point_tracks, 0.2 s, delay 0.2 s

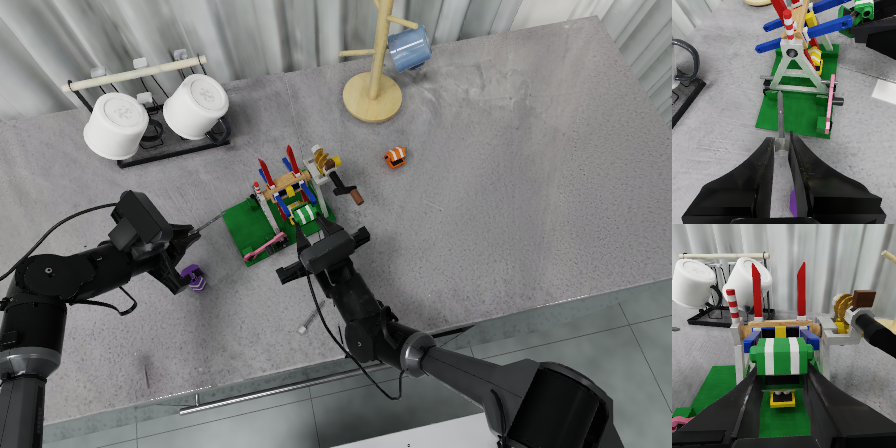R -49 -5 718, -48 -74 47, 87 -45 19, 30. L -233 18 676, 47 -24 85, 65 74 -15, 10. Camera 759, -1 -40 -92
0: (341.6, 278.5, 0.661)
1: (293.3, 227.7, 0.713)
2: (319.7, 214.5, 0.722)
10: (118.9, 259.0, 0.574)
11: (193.2, 242.9, 0.674)
12: (181.7, 228.6, 0.678)

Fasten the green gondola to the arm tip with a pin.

0: (341.5, 278.6, 0.661)
1: (301.2, 223.7, 0.716)
2: (311.9, 218.4, 0.720)
10: (143.5, 262.9, 0.595)
11: (221.1, 243.8, 0.676)
12: (215.1, 233.2, 0.680)
